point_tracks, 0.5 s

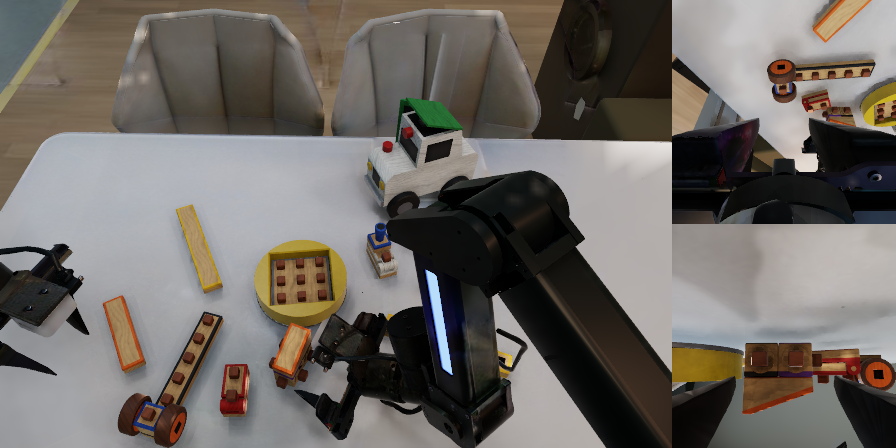R -27 200 700, -79 6 61, -40 70 -59, 80. L -309 141 568, 46 70 54, 37 -70 61, 50. Camera 702, 0 -64 -76
0: (390.3, 377.7, 0.627)
1: (331.2, 337.3, 0.729)
2: (300.9, 399.5, 0.670)
10: (-26.6, 280.3, 0.503)
11: (84.4, 322.9, 0.589)
12: (41.0, 376.1, 0.547)

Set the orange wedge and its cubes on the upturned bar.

0: (378.1, 375.1, 0.638)
1: (321.1, 335.7, 0.740)
2: (290.7, 397.7, 0.680)
10: (-26.4, 280.3, 0.504)
11: (84.7, 322.8, 0.590)
12: (40.9, 376.3, 0.546)
